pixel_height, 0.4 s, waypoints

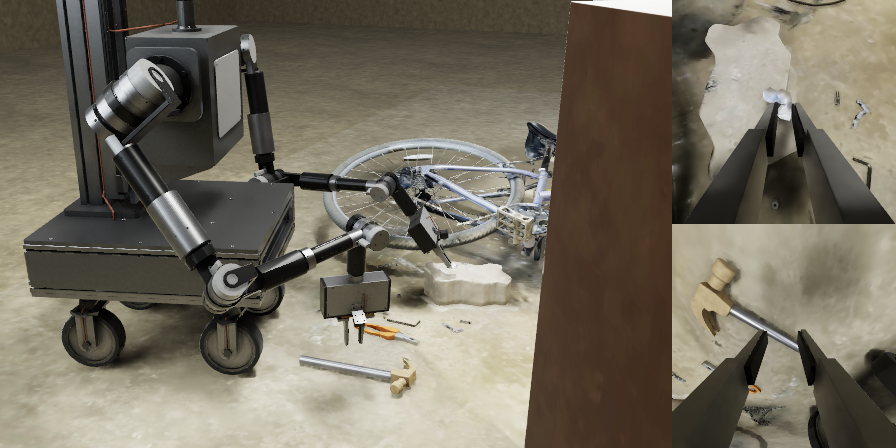R 41 840 1524, -2 99 10, -97 1 -24, 26. L 323 839 1977, 59 80 -11, -18 0 -98, 12. Camera 970, 0 34 94, 100 0 0

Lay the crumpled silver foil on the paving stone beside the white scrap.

R354340129500500501501 L456262121501482502498
